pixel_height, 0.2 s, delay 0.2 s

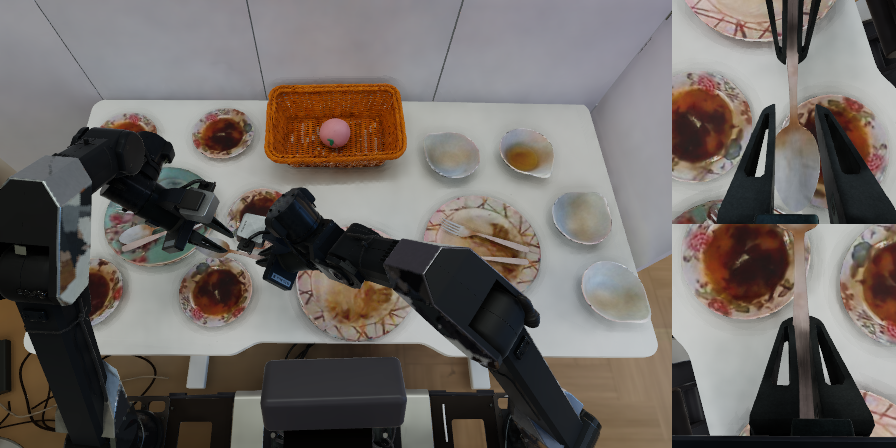R -127 742 283, -67 72 18, 27 0 96, 11. L -190 702 300, 68 71 -18, -26 0 -97, 26. Camera 856, 0 90 43, 100 0 0

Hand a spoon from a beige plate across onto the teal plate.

R261257117501500501489 L222240153500500501501
